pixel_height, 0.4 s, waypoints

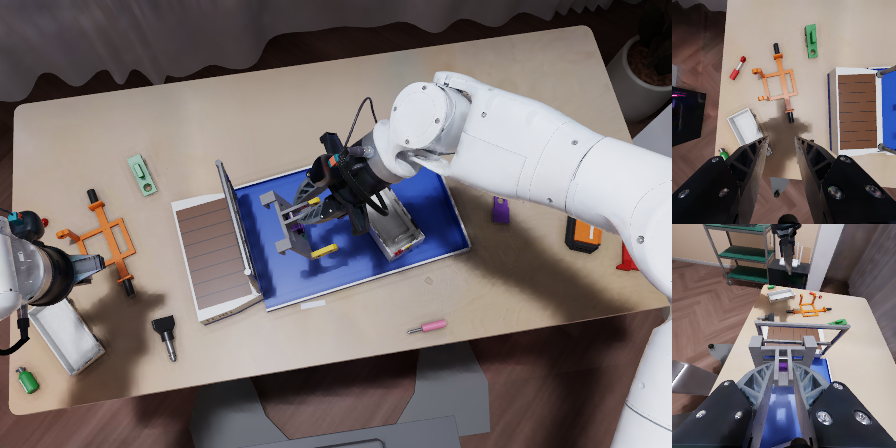R -44 772 279, -67 71 -22, -33 -2 94, 20. L -383 814 183, -5 98 19, 97 0 26, 29. Camera 999, 0 95 32, 100 0 0

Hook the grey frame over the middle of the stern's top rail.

R284204224493502515480 L075281185500500500499
